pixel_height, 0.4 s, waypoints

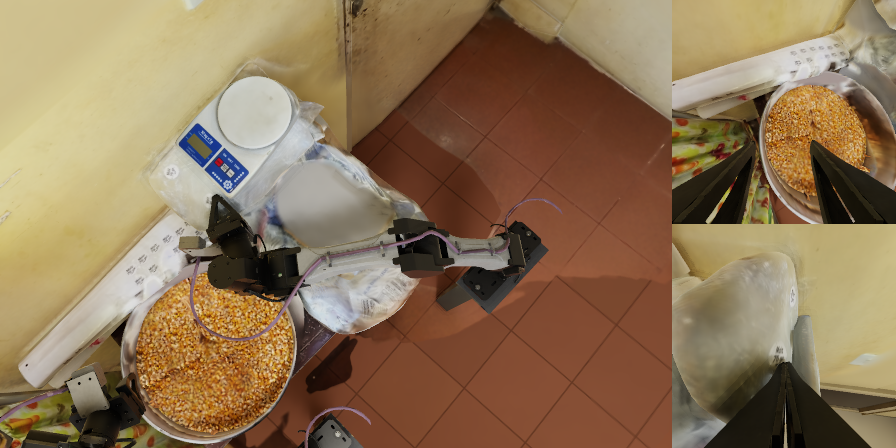R -248 1040 307, -41 9 91, -11 -99 5, 0. L -422 1064 -38, -12 77 63, 93 -14 35, 54. Camera 1303, -2 97 24, 100 2 0

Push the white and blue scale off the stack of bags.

R231187289499500506500 L117385239500500500499
